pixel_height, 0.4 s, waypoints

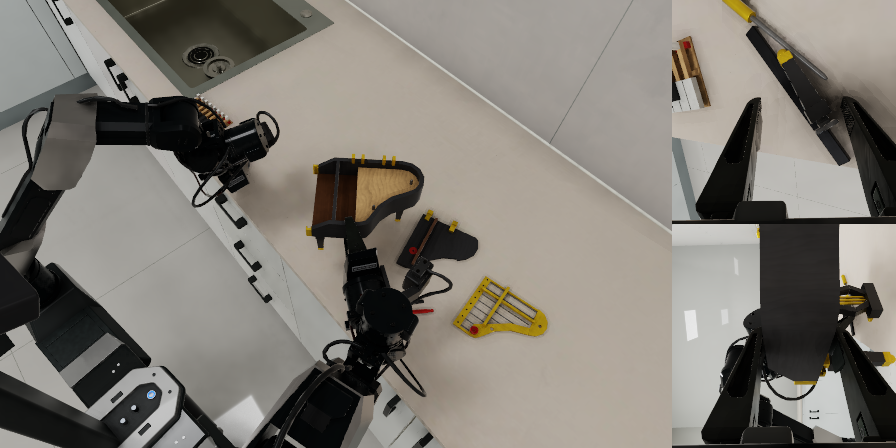R 16 608 357, -20 1 98, -1 100 -1, 40. L -205 722 586, 7 80 59, 48 49 -73, 54. Camera 750, -1 85 52, 100 1 0

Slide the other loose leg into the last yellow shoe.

R349232142500500500460 L239163019499500502501
